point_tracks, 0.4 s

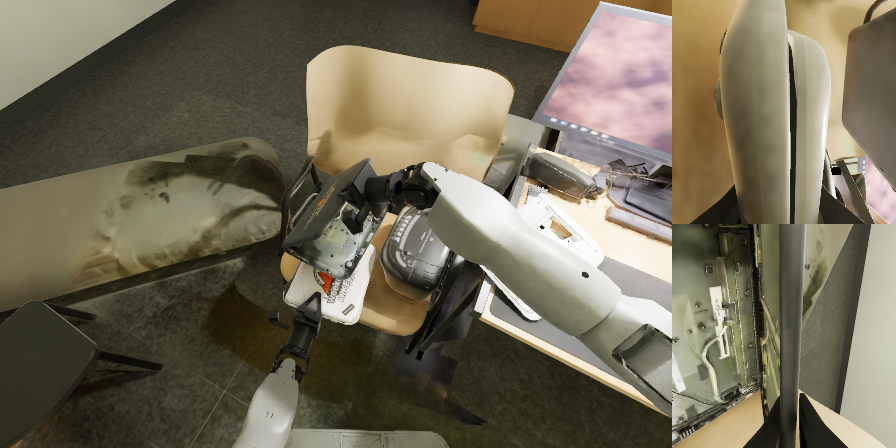R 16 -68 751, -69 2 73, -54 -68 -50, 10. L -51 203 904, 32 -76 56, 8 -57 -82, 30. Base. Camera 686, -1 -54 -84
0: (385.1, 189.0, 0.664)
1: (346.6, 198.7, 0.759)
2: (339.6, 189.2, 0.744)
10: (300.5, 340.8, 0.837)
11: (317.7, 294.9, 0.884)
12: (317.0, 302.0, 0.924)
base: (0.000, 0.000, 0.000)

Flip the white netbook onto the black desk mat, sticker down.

0: (385.2, 189.0, 0.664)
1: (345.4, 197.2, 0.756)
2: (340.7, 190.8, 0.747)
10: (288.2, 352.5, 0.782)
11: (304.2, 305.1, 0.848)
12: (304.3, 308.4, 0.864)
